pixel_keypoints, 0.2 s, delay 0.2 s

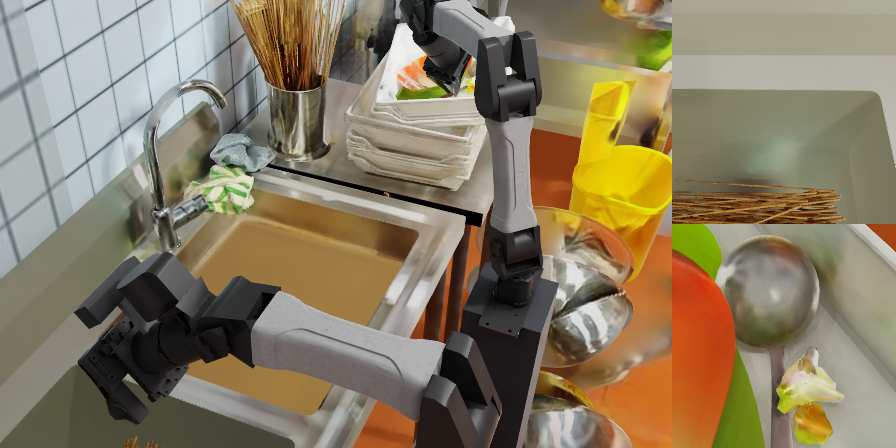R 240 -276 1705, 48 23 85, 73 43 -53, 13. L -246 207 1014, -70 32 64, 40 -57 72, 72. Camera 1287, 0 -79 -62

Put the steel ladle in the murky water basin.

R601256478610282482617290488 L358721500323709502278793498
